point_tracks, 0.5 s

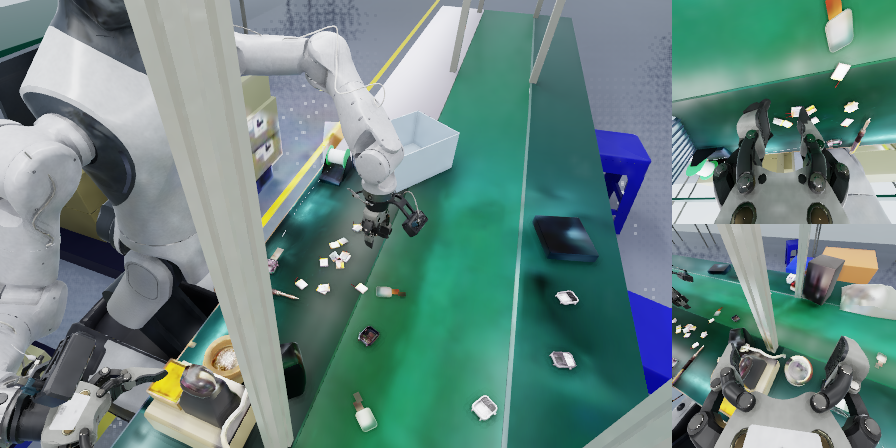R -228 252 486, 96 19 20, 1 69 -72, 121. L 100 39 1019, 1 74 67, -55 56 -62, 35. Camera 803, 0 -74 -67
0: (49.1, 415.1, 0.462)
1: (171.3, 370.0, 0.537)
2: (134.3, 490.3, 0.435)
10: (376.8, 203.3, 0.939)
11: (368.8, 244.9, 1.002)
12: (378.8, 232.8, 1.036)

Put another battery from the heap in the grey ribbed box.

10: (369.4, 229.2, 0.920)
11: (360.3, 269.4, 0.985)
12: (373.3, 257.0, 1.016)
